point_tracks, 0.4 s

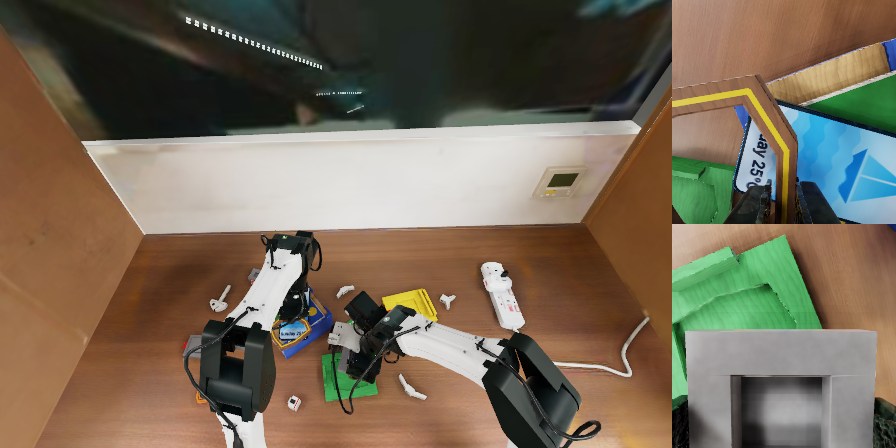R 55 335 808, -28 59 76, 27 -71 65, 78. L -118 231 802, -17 73 66, -25 -68 69, 8. Camera 882, -3 -69 -72
0: (375.9, 343.1, 0.717)
1: (353.3, 377.8, 0.776)
2: (362.0, 339.4, 0.840)
10: (292.5, 287.9, 0.722)
11: (287.7, 311.8, 0.811)
12: (289.3, 321.8, 0.792)

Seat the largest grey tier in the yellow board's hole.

0: (385.1, 330.1, 0.706)
1: (356.7, 351.7, 0.787)
2: (376.4, 325.1, 0.830)
10: (292.5, 287.9, 0.722)
11: (287.9, 313.2, 0.808)
12: (289.1, 320.3, 0.795)
